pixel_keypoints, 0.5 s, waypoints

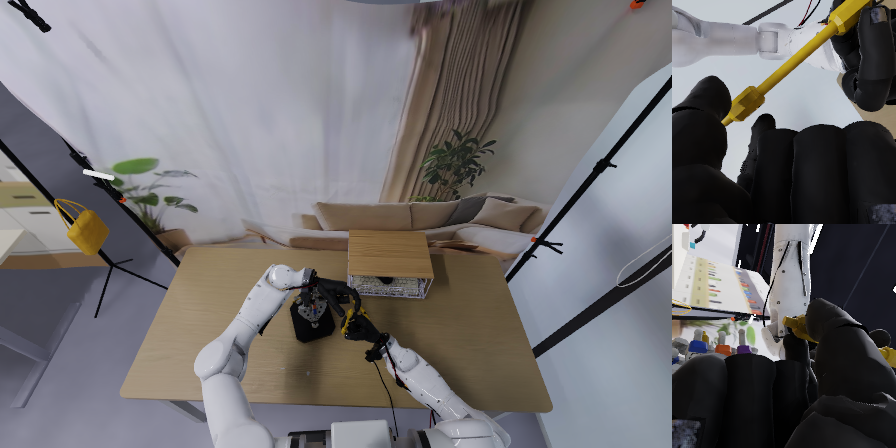R 29 354 1018, -65 -18 -73, 49 63 -59, 13, tips 6 -133 204, 13 -148 193, -20 -127 106, -7 -125 94, 13 -116 90. L 41 273 957, 41 66 -63, 89 -14 43, 34, tips -20 131 208, -2 171 203, -19 130 105, -5 128 94, 12 123 87. Camera 1270, 1 -67 -74

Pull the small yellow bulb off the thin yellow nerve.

R529654500507654496510661504t499501500i500500500 L500589492521631488509637493t503503499i502496498
